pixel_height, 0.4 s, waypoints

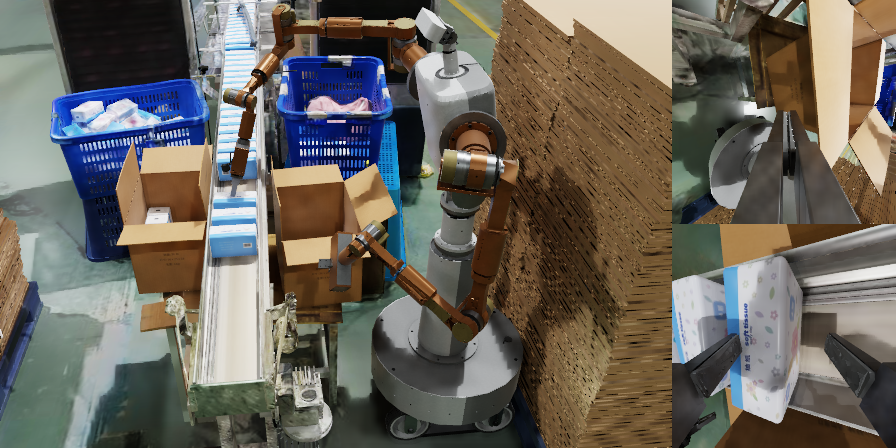R -326 1054 1737, -23 92 -30, -10 29 95, 64. L -12 1178 1483, -23 74 63, 3 -64 77, 0. Camera 1490, 0 56 83, 100 0 0

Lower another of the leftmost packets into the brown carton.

R235188460536499504520 L333271308500500500500
